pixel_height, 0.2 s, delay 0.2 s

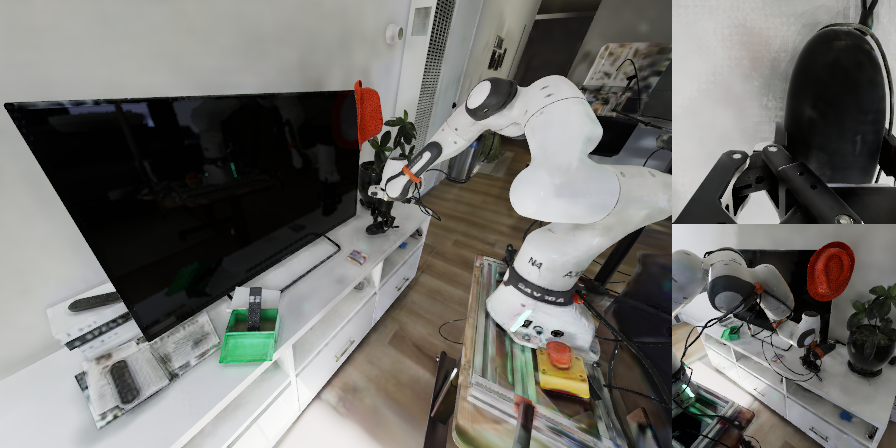R 228 642 999, -7 100 1, 53 4 -85, 63. Camera 678, 2 53 85, 100 -3 0

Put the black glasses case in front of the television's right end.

R378227047500542499460
